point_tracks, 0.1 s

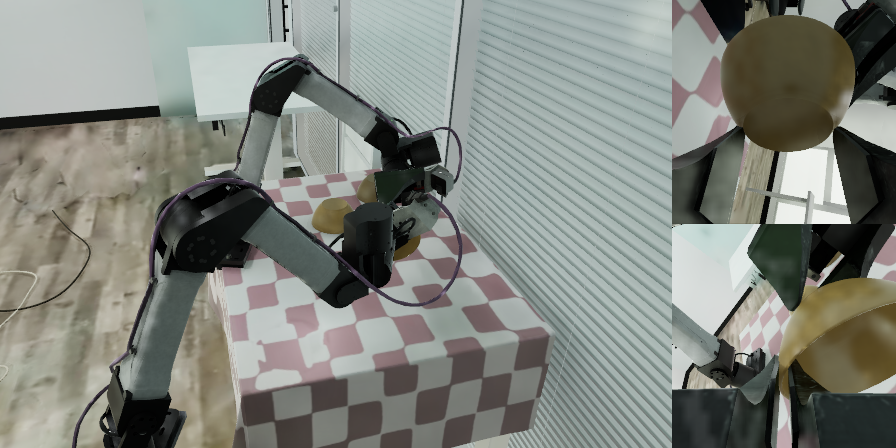R 63 -4 1042, 17 -52 84, 68 67 28, 6. L 101 -12 1105, 5 68 -73, -14 -72 -68, 68. Camera 725, 0 -86 -50
0: (361.6, 258.4, 0.941)
1: (365.1, 217.1, 1.038)
2: (374.4, 226.5, 1.045)
10: (380.9, 179.8, 1.193)
11: (385.5, 201.0, 1.075)
12: (389.0, 233.5, 1.135)

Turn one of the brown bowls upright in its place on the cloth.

0: (363.0, 257.3, 0.938)
1: (365.8, 216.7, 1.036)
2: (373.1, 223.8, 1.042)
10: (380.5, 179.9, 1.193)
11: (385.1, 198.0, 1.069)
12: (389.2, 236.9, 1.142)
